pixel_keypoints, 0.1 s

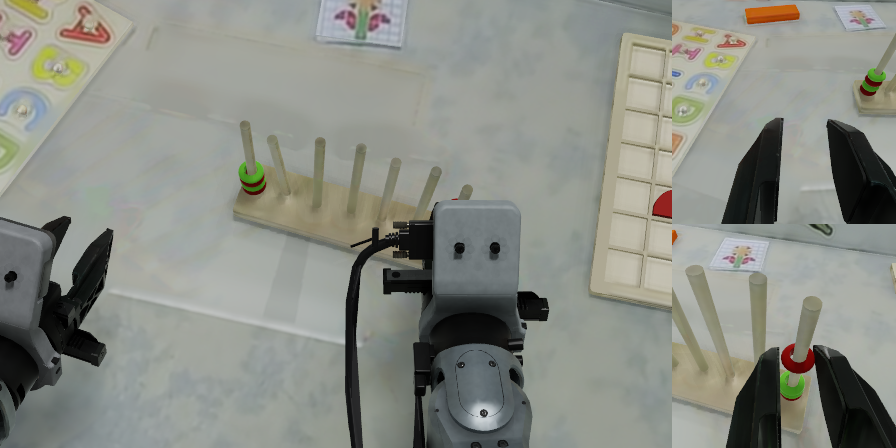R 84 -5 684, 2 -71 71, 100 2 -1, 17. L -168 9 665, 29 -67 69, 95 30 -11, 25. Camera 711, 0 -35 -94

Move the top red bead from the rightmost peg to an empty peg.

R647684440608467449654468449 L156727500277533500221506499
